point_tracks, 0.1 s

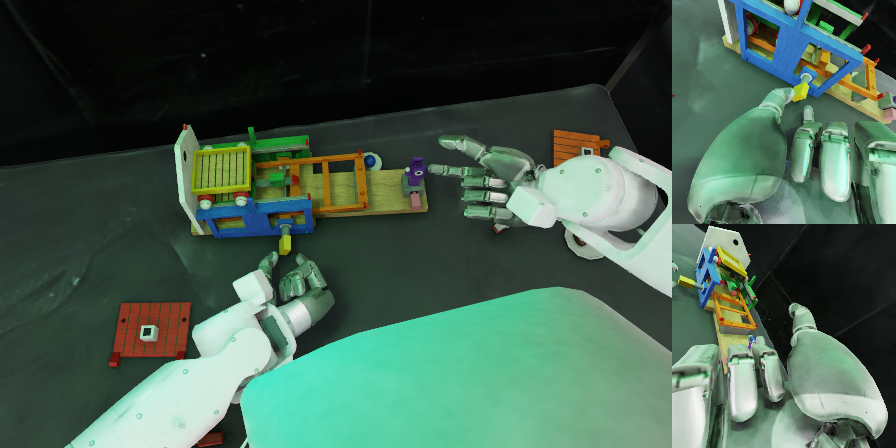R 149 -90 722, -96 -27 11, 0 -39 -92, 67, tips -56 -57 201, -54 -136 202, -25 -78 97, -5 -81 92, 14 -86 82. L -78 53 809, -16 -77 62, 92 11 37, 29, tips -47 76 195, -46 114 196, -27 76 99, -5 78 94, 13 84 84. Camera 799, 0 -42 -91
0: (525.0, 182.8, 0.709)
1: (435.2, 175.2, 0.762)
2: (447.0, 144.5, 0.682)
3: (-0.056, -0.057, 0.201)
4: (-0.054, -0.136, 0.202)
5: (-0.025, -0.078, 0.097)
6: (-0.005, -0.081, 0.092)
7: (0.014, -0.086, 0.082)
10: (294.7, 324.8, 0.735)
11: (301.3, 258.8, 0.818)
12: (271.9, 256.1, 0.800)
13: (-0.047, 0.076, 0.195)
14: (-0.046, 0.114, 0.196)
15: (-0.027, 0.076, 0.099)
16: (-0.005, 0.078, 0.094)
17: (0.013, 0.084, 0.084)

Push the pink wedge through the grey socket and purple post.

0: (525.7, 181.3, 0.708)
1: (435.6, 174.4, 0.763)
2: (447.6, 143.4, 0.679)
4: (-0.054, -0.137, 0.202)
10: (294.5, 324.6, 0.734)
11: (300.9, 258.6, 0.818)
12: (271.9, 255.9, 0.800)
